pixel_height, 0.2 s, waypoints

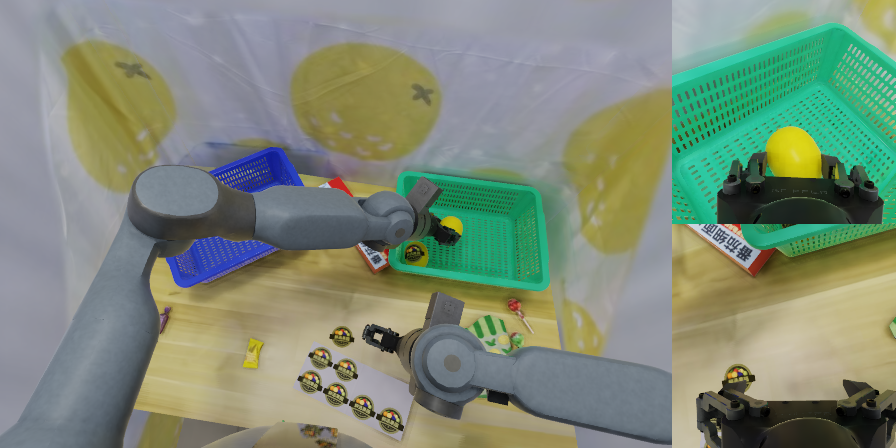R 109 772 135, -11 96 25, 92 19 -33, 102. L 270 798 403, 62 73 29, 60 -20 -77, 56. Camera 863, 0 88 47, 100 0 0

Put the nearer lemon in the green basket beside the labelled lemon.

R396348089499501499501 L451233053500500499459
